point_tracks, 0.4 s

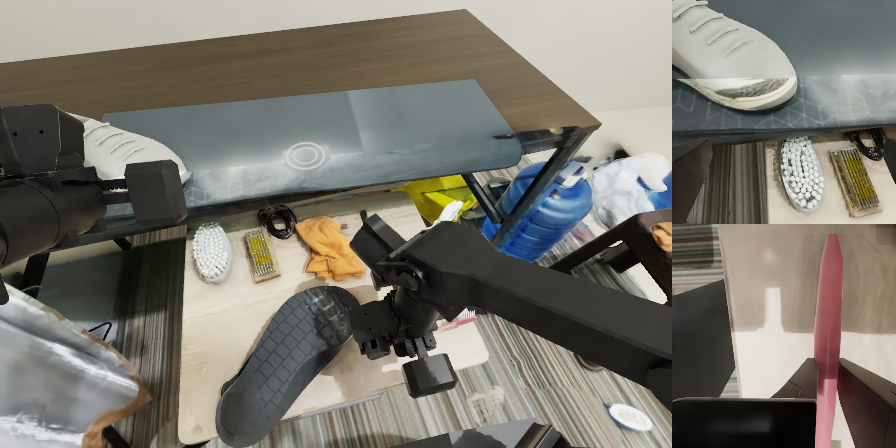R 105 179 521, 1 60 80, -22 -78 59, 8. L -254 -40 386, -10 -26 96, 99 -11 8, 86. Camera 576, 1 -59 -81
0: (416.2, 307.2, 0.425)
1: (405.2, 346.2, 0.512)
2: (399.2, 328.7, 0.529)
10: (42.6, 213.2, 0.271)
11: (166.0, 185.6, 0.390)
12: (71.9, 194.8, 0.382)

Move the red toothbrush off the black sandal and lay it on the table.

0: (412.0, 316.8, 0.451)
1: (401.6, 350.0, 0.541)
2: (397.6, 338.1, 0.553)
10: (42.6, 213.1, 0.271)
11: (166.0, 185.6, 0.390)
12: (71.8, 194.6, 0.382)
